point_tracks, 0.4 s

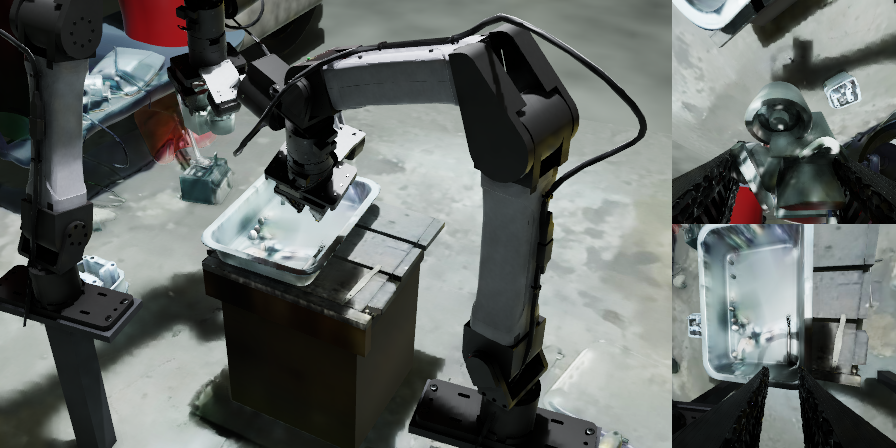R -33 -21 1117, -2 51 86, 88 42 -24, 29. L -202 -190 1336, -6 69 72, -85 35 -40, 66. Camera 751, 0 -82 -58
0: (310.4, 156.5, 1.014)
1: (295.5, 200.9, 1.122)
2: (327.0, 216.1, 1.111)
10: (206.9, 42.6, 1.250)
11: (186.1, 113.5, 1.319)
12: (234.7, 98.1, 1.354)

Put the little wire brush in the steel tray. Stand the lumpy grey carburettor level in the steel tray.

0: (337.4, 178.0, 0.998)
1: (331.9, 230.0, 1.103)
2: (364.4, 243.1, 1.083)
10: (231.5, 56.1, 1.221)
11: (219.7, 123.4, 1.300)
12: (247.4, 117.4, 1.314)
